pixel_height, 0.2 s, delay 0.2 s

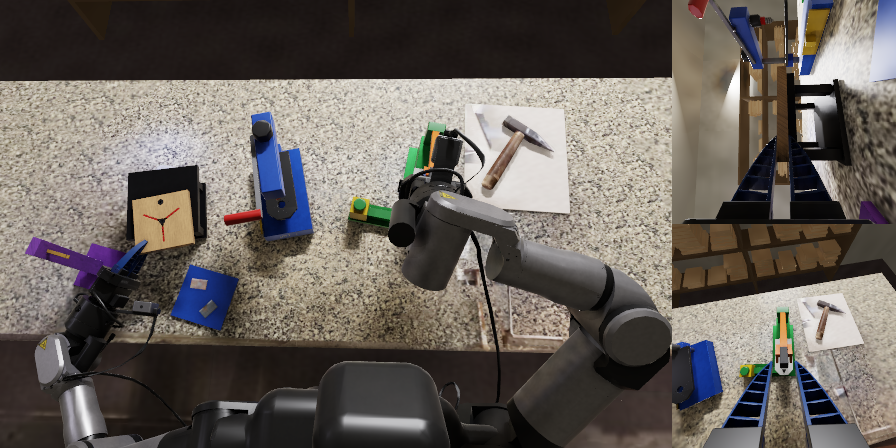R 151 793 319, 14 76 63, 98 0 -21, 31. L -485 976 242, 50 0 86, 0 100 0, 14. Camera 1083, -4 96 28, 100 4 0

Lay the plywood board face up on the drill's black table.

R433180290500500500501 L142245116500500500487
